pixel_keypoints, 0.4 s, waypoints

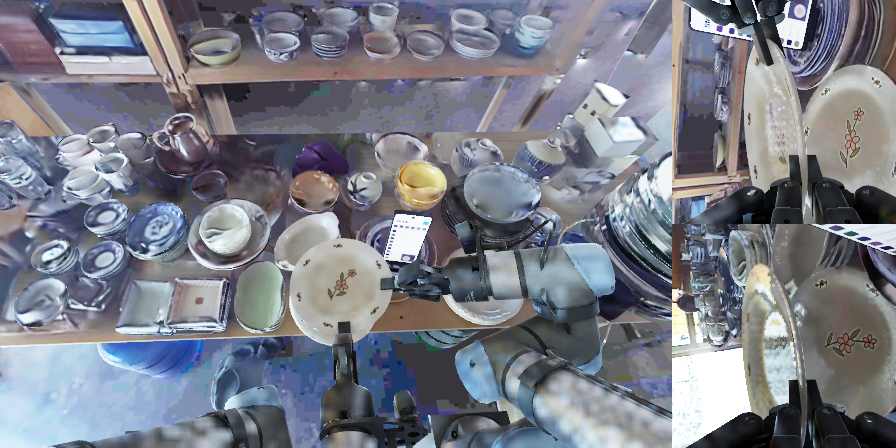R 96 113 589, -88 16 45, 47 53 71, 6. L 15 184 549, 0 -55 83, 13 83 55, 6. Camera 751, 3 -53 -85

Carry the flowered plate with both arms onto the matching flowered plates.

R621582497549584484558599510 L511762500509664497508652503
